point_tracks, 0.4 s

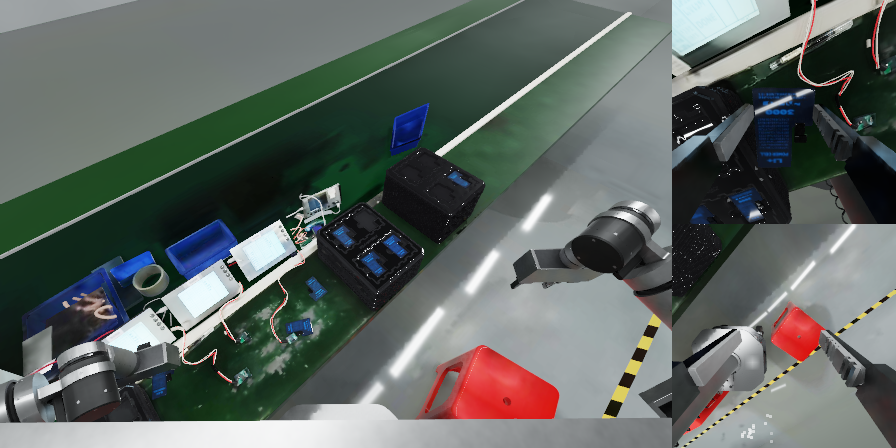R 449 140 737, 1 50 87, 100 -2 0, 67. L -423 356 774, -4 48 88, 94 -28 20, 50. Base. Camera 938, -1 -63 -78
0: (562.7, 264.4, 0.633)
1: (512.1, 285.1, 0.737)
2: (549.9, 284.3, 0.737)
10: (135.8, 366.4, 0.669)
11: (176.0, 365.7, 0.781)
12: (145.6, 376.5, 0.767)
base: (0.000, 0.000, 0.000)

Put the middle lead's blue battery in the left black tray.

0: (562.7, 264.5, 0.633)
1: (512.1, 285.0, 0.737)
2: (549.9, 284.3, 0.737)
10: (94.6, 402.1, 0.637)
11: (134.1, 394.2, 0.751)
12: (109.3, 411.6, 0.729)
